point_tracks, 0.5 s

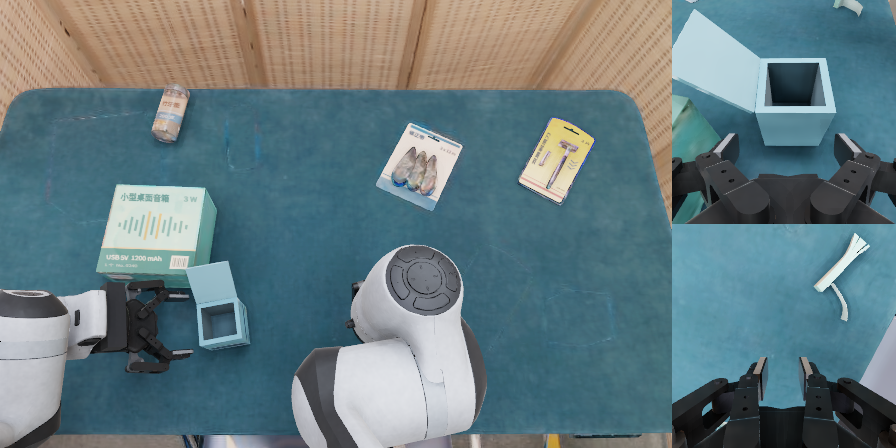R 46 170 720, -10 37 92, 30 90 -33, 29. L -255 171 783, 70 13 70, 19 92 -35, 85. Camera 859, 1 -37 -93
0: (380.1, 319.7, 0.609)
1: (360.8, 318.4, 0.728)
2: (370.7, 348.8, 0.712)
10: (112.0, 326.9, 0.699)
11: (187.9, 356.3, 0.765)
12: (183.4, 294.8, 0.802)

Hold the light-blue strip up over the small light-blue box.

0: (420.1, 338.7, 0.613)
1: (405.3, 330.2, 0.735)
2: (401.7, 367.5, 0.714)
10: (94.7, 330.9, 0.671)
11: (175.7, 361.0, 0.735)
12: (171.4, 297.1, 0.773)
